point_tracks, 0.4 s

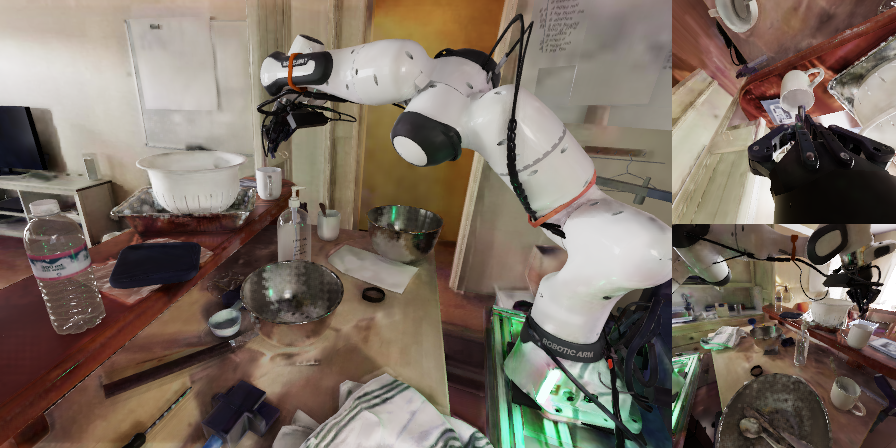R -203 -242 1035, -41 66 62, -63 29 -72, 14. Camera 505, 4 -93 -38
0: (284.2, 115.7, 0.960)
1: (276.5, 147.8, 1.047)
2: (268.4, 149.1, 1.023)

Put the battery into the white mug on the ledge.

0: (281.9, 114.9, 0.964)
1: (273.3, 147.7, 1.045)
2: (268.4, 148.3, 1.031)
